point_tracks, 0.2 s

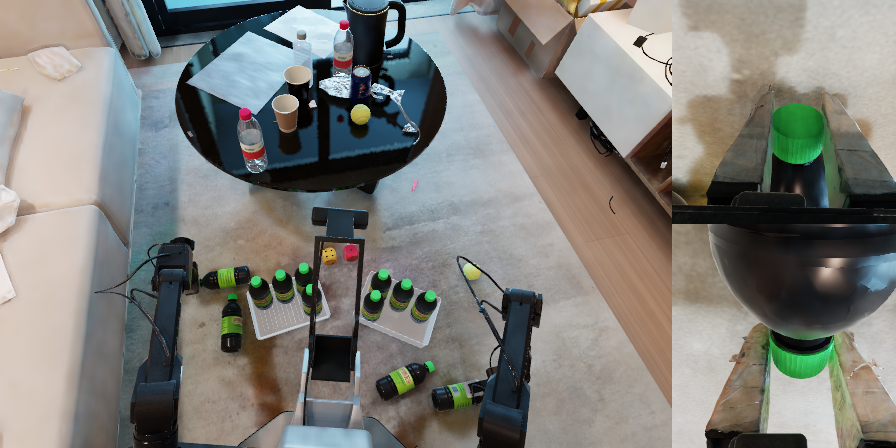R 481 514 1201, -1 52 85, -18 -84 51, 31. L -491 213 1365, -4 45 89, -22 -88 43, 30. Camera 1309, 2 -53 -85
0: (506.3, 383.2, 1.099)
1: (494.5, 398.5, 1.188)
2: (488.2, 381.3, 1.214)
10: (186.2, 272.9, 1.258)
11: (196.1, 277.7, 1.376)
12: (197.0, 291.2, 1.354)

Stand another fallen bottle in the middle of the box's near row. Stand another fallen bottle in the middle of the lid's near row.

0: (506.3, 383.1, 1.099)
1: (494.1, 397.5, 1.190)
2: (488.6, 382.3, 1.212)
10: (186.2, 273.0, 1.258)
11: (196.1, 278.5, 1.375)
12: (196.9, 290.5, 1.355)
